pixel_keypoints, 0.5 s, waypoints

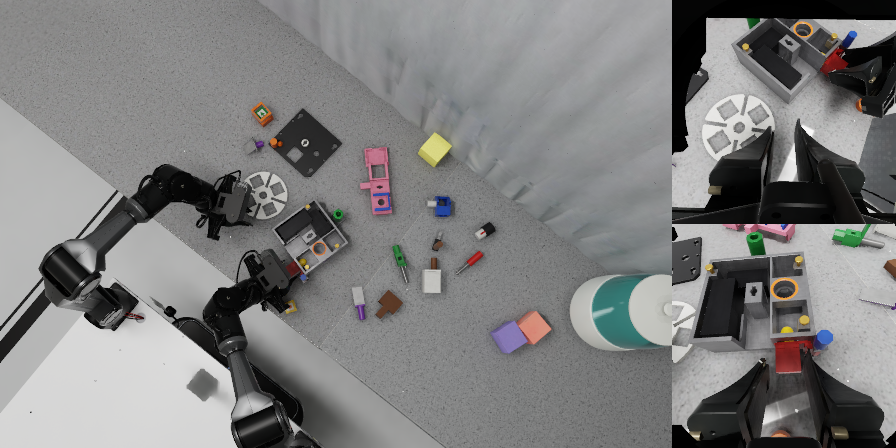R -114 111 1469, 54 -28 80, 58 81 -10, 36. L -209 -17 1442, 55 28 79, -24 96 -16, 22. Camera 1503, 1 -16 -99

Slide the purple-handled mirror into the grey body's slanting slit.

R428621463449585473465608469 L377484497412518498416496498
